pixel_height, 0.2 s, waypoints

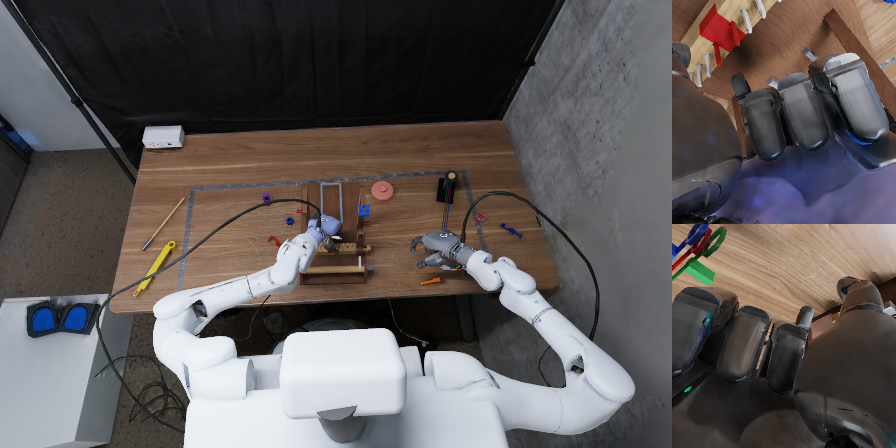R 258 1199 542, -26 96 -3, 11 0 -99, 32, tips -62 -146 236, -59 -187 237, -27 -148 136, -6 -149 133, 15 -156 127. L 7 1233 607, 10 99 -4, 3 4 100, 40, tips -57 147 230, -56 197 230, -23 156 128, -5 159 123, 14 165 116. Camera 1304, 0 87 48, 100 0 0

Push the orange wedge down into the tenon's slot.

R426264092500498492498m500500500 L337244071500500500503t500500500i500500500r500500500
